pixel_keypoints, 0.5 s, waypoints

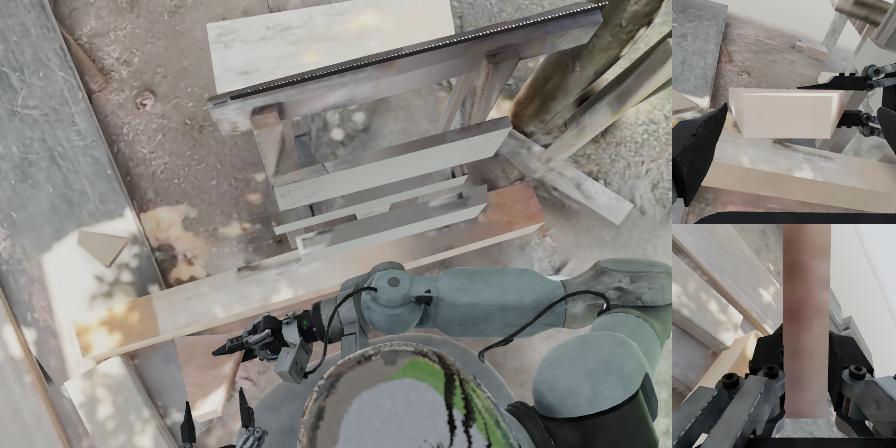R -185 213 1074, -92 32 22, -38 -62 -69, 20. L -189 267 1030, -19 -87 46, 92 -32 -23, 91. Camera 1492, 0 -23 -97

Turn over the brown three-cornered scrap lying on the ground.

R457676507393715495389698520 L379852500399719487334749488
